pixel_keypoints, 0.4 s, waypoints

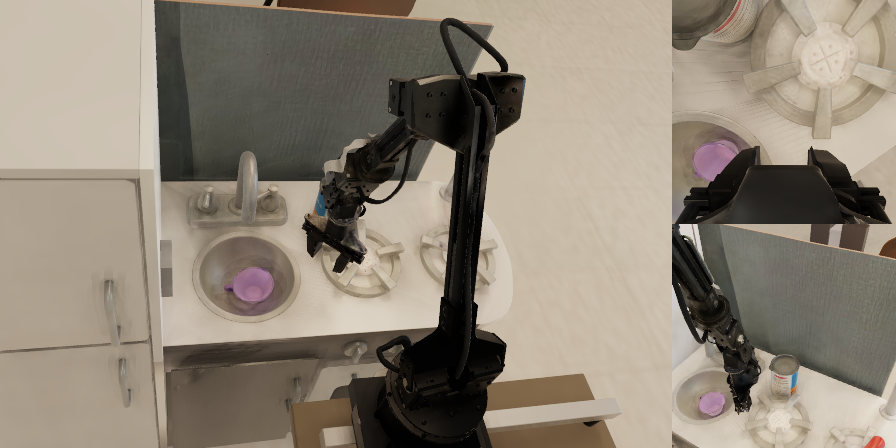R -11 45 867, -20 60 77, 84 52 -18, 39. Camera 768, 20 -60 -77

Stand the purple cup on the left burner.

R453503503427564502457592503
